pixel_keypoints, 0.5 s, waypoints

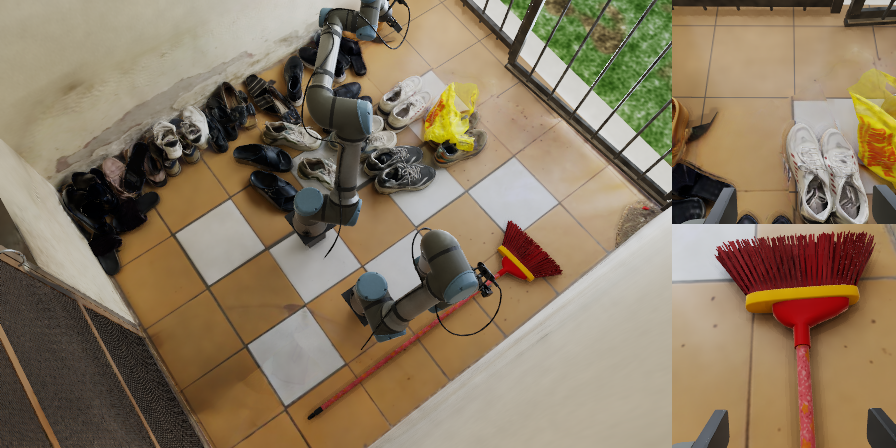R 603 223 2372, 51 -6 86, 58 76 -29, 88. L 236 -834 2394, 40 5 92, 60 74 -30, 87. Camera 2482, 0 -36 -93

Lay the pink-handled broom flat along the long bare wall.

R636582491637560491654592491 L547186500564214500548190500
